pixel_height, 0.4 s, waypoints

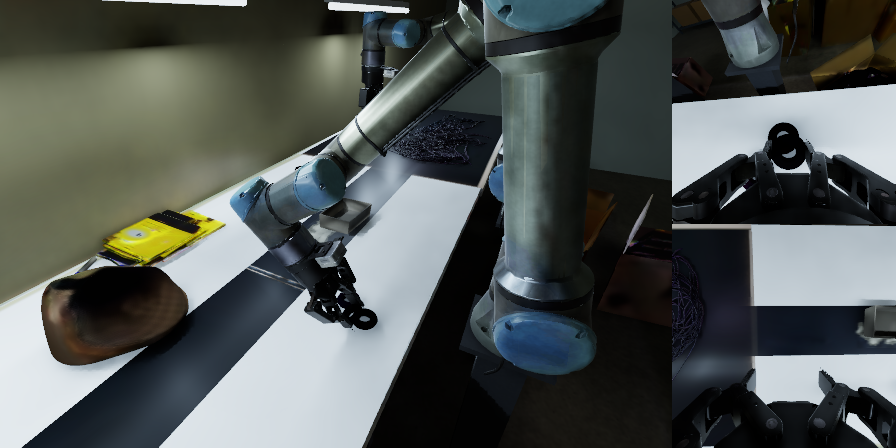R 124 304 1296, 0 100 0, -48 0 -88, 87. L 32 511 531, 58 81 -7, -41 21 -89, 49. Camera 536, 0 50 87, 100 0 0

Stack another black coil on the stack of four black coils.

R370117232500500500501 L343284083504500533481
